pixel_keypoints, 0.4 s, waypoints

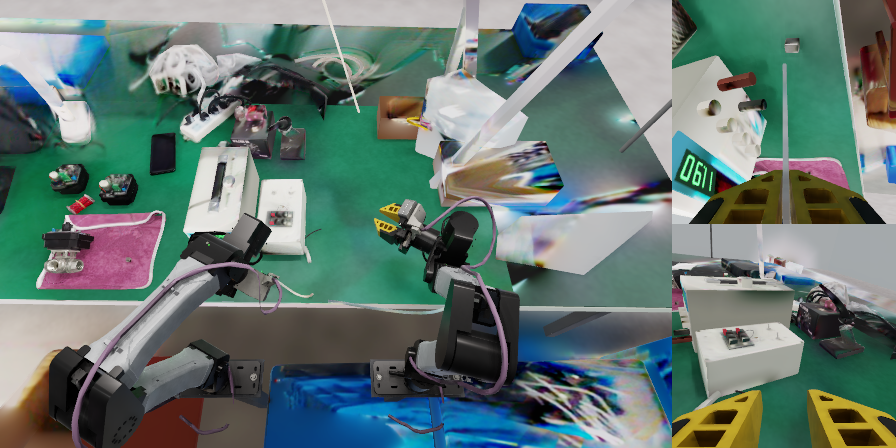R 105 -16 827, -85 -44 29, 51 -82 26, 24. L -249 109 806, -34 16 92, -35 89 -29, 3. Camera 895, 2 -51 -86

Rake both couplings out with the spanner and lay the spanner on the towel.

R593525500542500501549481499 L394570499389579501392569498
